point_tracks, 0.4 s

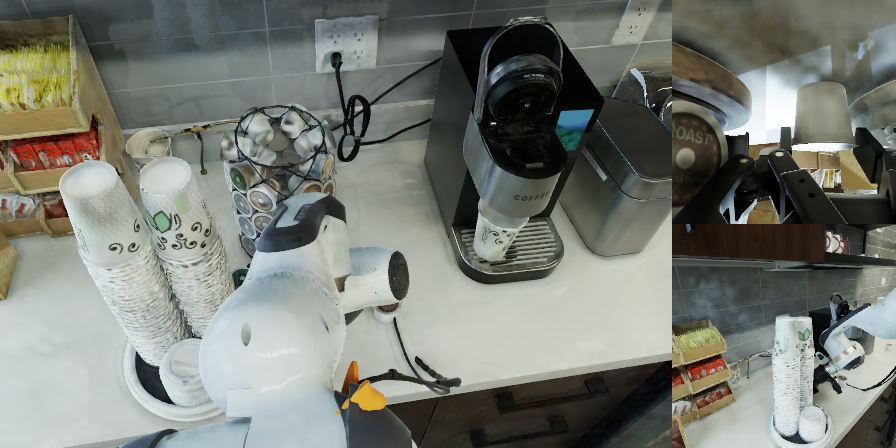R -163 101 973, -74 8 67, -44 69 -57, 50. Camera 865, 0 -63 -78
0: (291.2, 278.8, 0.893)
1: (256.1, 265.5, 0.993)
2: (235.4, 294.5, 0.953)

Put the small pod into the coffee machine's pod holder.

0: (290.0, 279.1, 0.893)
1: (255.9, 265.8, 0.995)
2: (235.1, 294.8, 0.956)
